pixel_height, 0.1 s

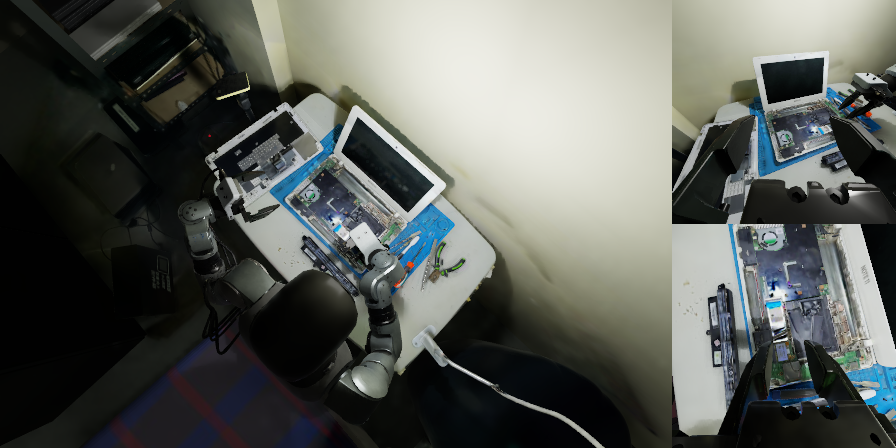R 67 927 121, -32 82 47, 82 -1 57, 34. L -157 788 224, 88 24 40, 42 -1 -91, 82. Camera 1004, 0 98 18, 100 0 0

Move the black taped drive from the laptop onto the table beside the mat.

R365236068494507496501
